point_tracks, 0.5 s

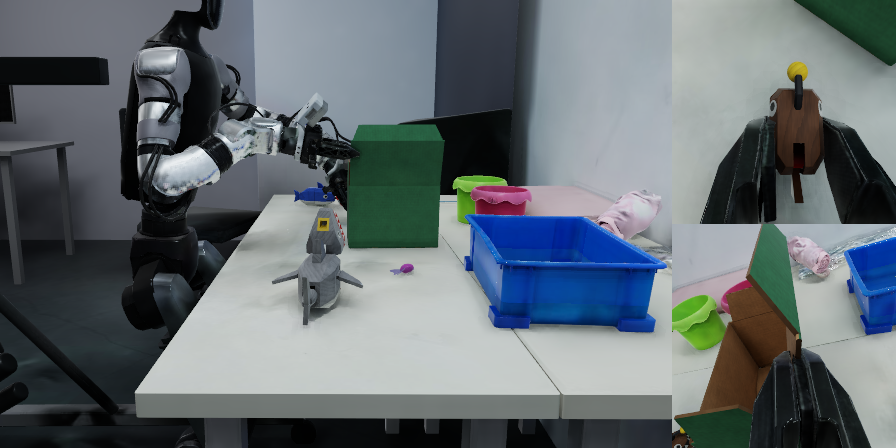R 31 -127 1059, 98 16 13, 3 48 -88, 2. L 49 -30 1290, 45 81 -37, -76 13 -63, 27. Camera 272, 0 -98 -20
0: (286.7, 140.7, 1.044)
1: (353.0, 150.6, 1.069)
2: (353.7, 155.3, 1.049)
10: (333.7, 167.1, 1.335)
11: (350.3, 211.4, 1.276)
12: (366.2, 208.9, 1.305)

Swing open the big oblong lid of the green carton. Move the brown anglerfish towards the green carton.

0: (286.0, 149.1, 1.025)
1: (353.2, 156.7, 1.053)
2: (353.8, 163.8, 1.039)
10: (314.3, 169.2, 1.304)
11: (322.4, 214.7, 1.239)
12: (337.9, 213.3, 1.254)
